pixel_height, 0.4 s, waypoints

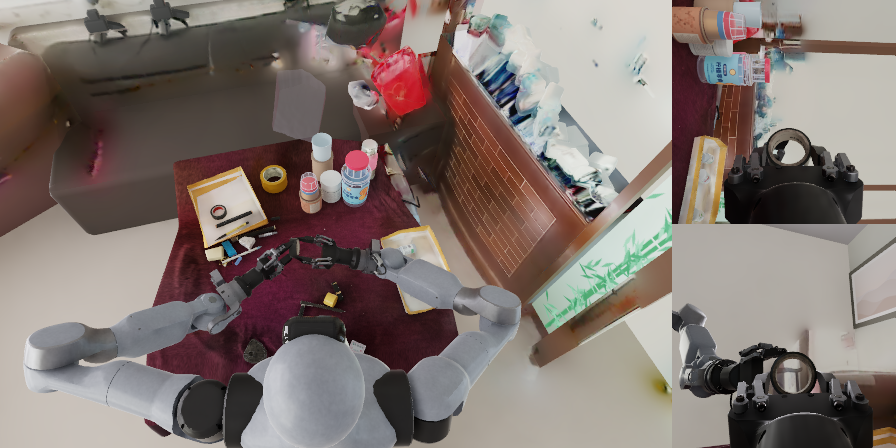R -114 1041 593, -96 -26 6, 6 0 100, 60. L -123 1041 593, 75 -4 67, -6 -100 0, 55. Camera 1313, 0 84 54, 100 0 0

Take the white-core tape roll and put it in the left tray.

R299248271500500500518 L293248272500500500486
